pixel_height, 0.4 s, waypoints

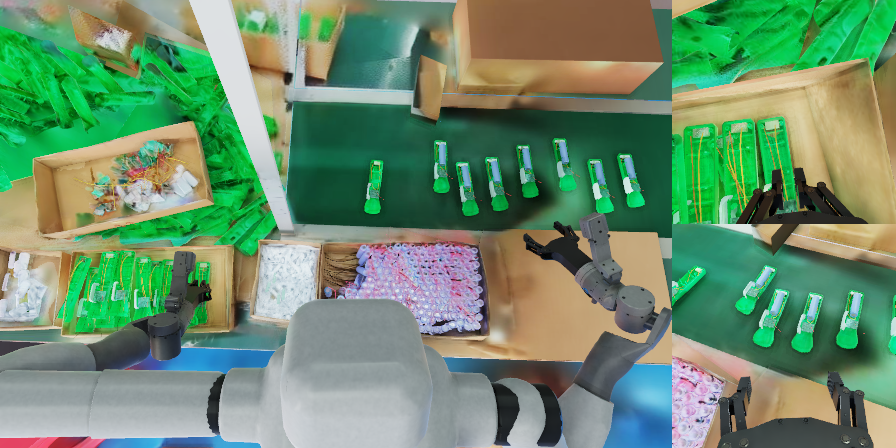R 474 999 287, -30 57 76, 93 0 37, 72. L -347 1130 191, -1 83 56, 100 5 -5, 12. Camera 1210, 0 96 29, 100 0 0

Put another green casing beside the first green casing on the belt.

L202284067498491503499
